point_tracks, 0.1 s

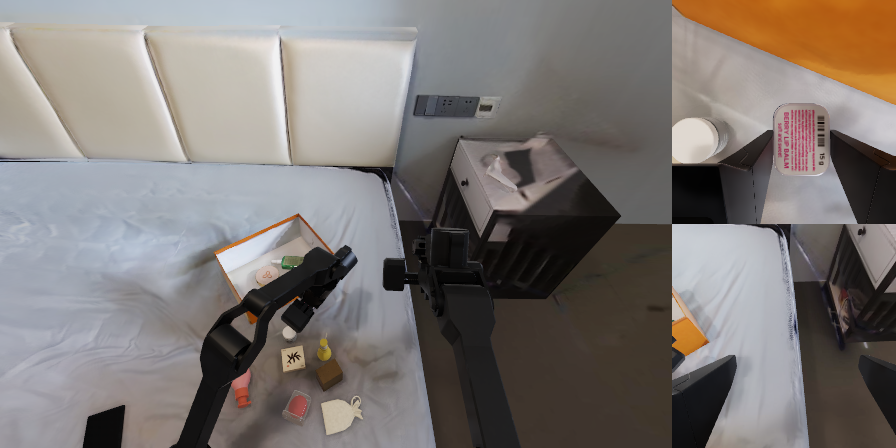R 190 97 691, 6 -8 100, 100 3 -5, 86. L -82 225 878, -31 51 80, 54 -60 59, 33. Camera 841, 0 -70 -71
0: (438.0, 283.1, 0.572)
1: (398.9, 267.4, 0.694)
2: (448.2, 269.4, 0.689)
10: (317.8, 290.7, 0.782)
11: (311.8, 298.6, 0.893)
12: (300.6, 312.9, 0.862)

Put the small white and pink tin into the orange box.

0: (438.0, 283.1, 0.572)
1: (398.9, 267.3, 0.694)
2: (448.2, 269.4, 0.689)
10: (316.9, 276.5, 0.748)
11: (311.2, 287.3, 0.858)
12: (301.4, 298.6, 0.834)
